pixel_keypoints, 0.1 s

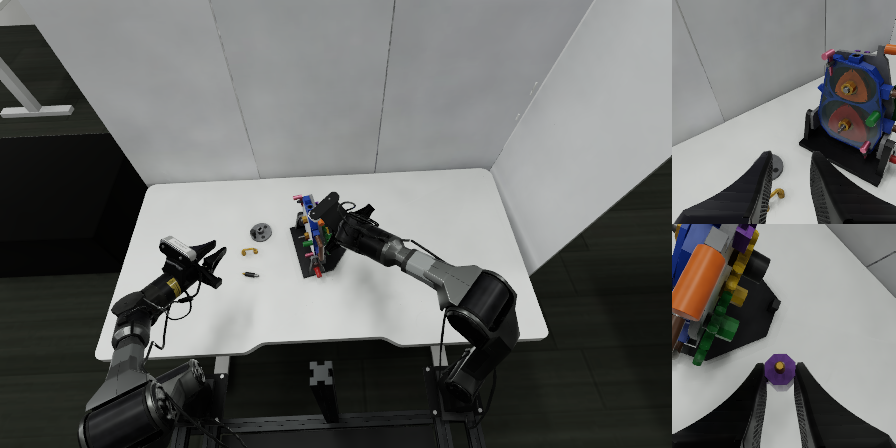R 27 6 908, -3 -4 100, 72 -69 -1, 17. L -280 58 852, 48 -51 72, 84 50 -21, 24. Camera 970, -2 -56 -83

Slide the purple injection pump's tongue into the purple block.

R504479482492475481500470484 L341584500390545499373529501
